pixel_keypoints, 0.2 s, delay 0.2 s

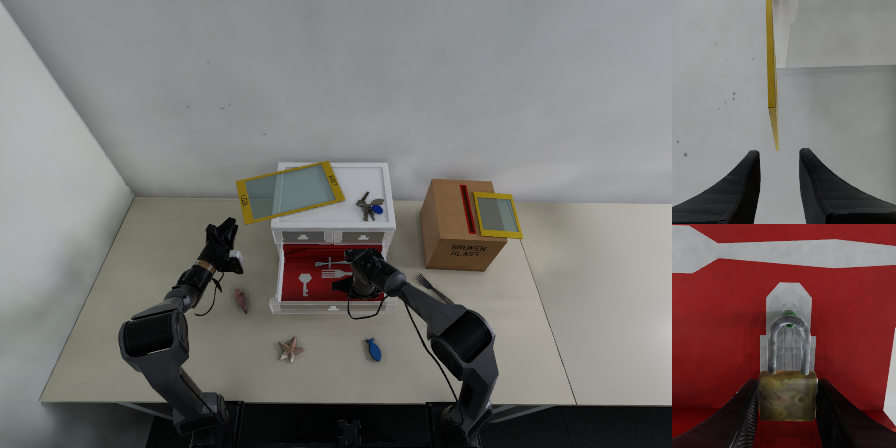R 71 195 999, 0 47 88, 100 -1 1, 31. L -288 3 989, 33 -77 55, -2 57 82, 21. Camera 1055, 2 -57 -82

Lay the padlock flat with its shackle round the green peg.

R528582526521602523528602523 L375555500399509503395494497
